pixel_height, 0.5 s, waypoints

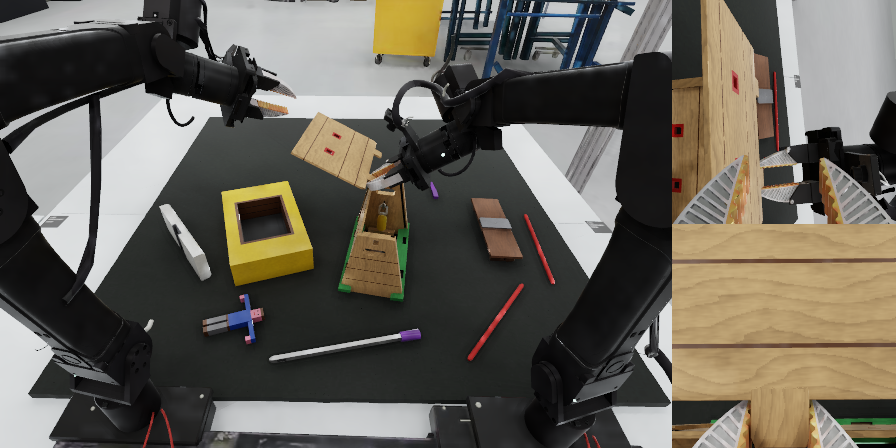R 68 353 529, -80 59 13, 20 6 98, 19. L -83 232 578, 82 41 40, 49 -87 -10, 28. Camera 563, 0 65 76, 100 0 0

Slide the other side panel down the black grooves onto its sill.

R375168235507502510481 L286105325500500500499
